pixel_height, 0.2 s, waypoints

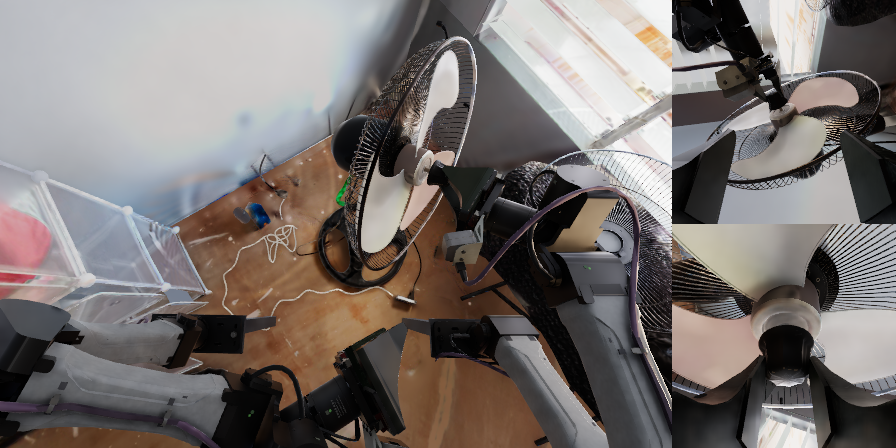R 187 503 216, -79 35 50, -16 -91 38, 35. L 73 484 -40, 87 18 46, -14 98 -12, 87. Camera 726, -1 96 27, 100 2 0

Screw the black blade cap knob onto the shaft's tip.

R444179220503501498465 L390337241500500500500
